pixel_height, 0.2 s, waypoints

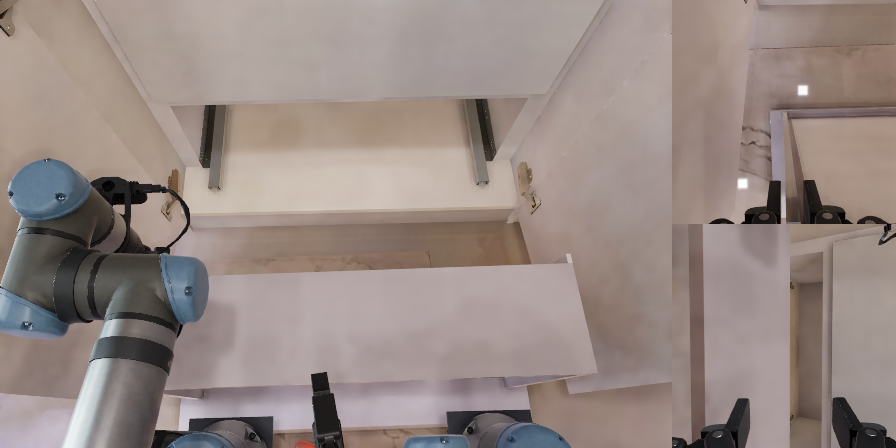R -25 677 38, -16 43 89, -3 -90 44, 58. L -334 783 240, 0 100 1, 100 0 3, 18. Camera 1170, -1 92 39, 100 1 0

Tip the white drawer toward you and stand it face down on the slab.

R321392493500500500501 L147272385499500500492
